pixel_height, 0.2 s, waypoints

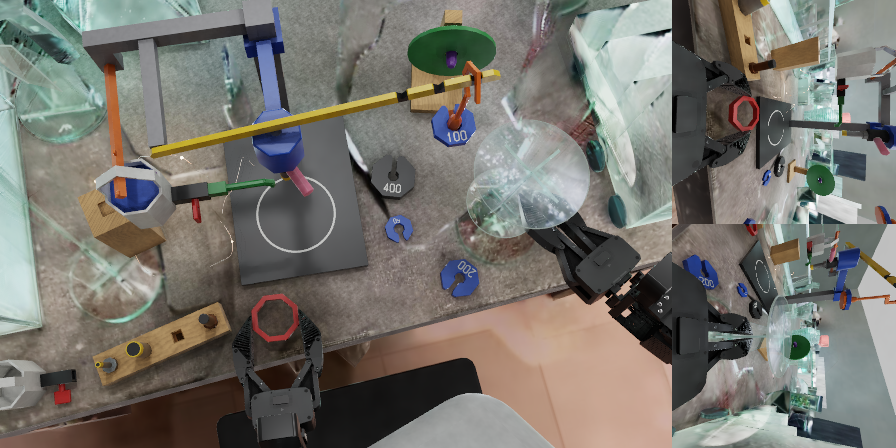R 266 883 242, -61 20 76, 78 0 63, 5. L -87 949 84, -13 30 95, 99 1 14, 65. Camera 977, 0 97 23, 100 0 0

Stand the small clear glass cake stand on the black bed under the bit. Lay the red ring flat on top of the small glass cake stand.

R515199115501500501495 L261311079500500500459
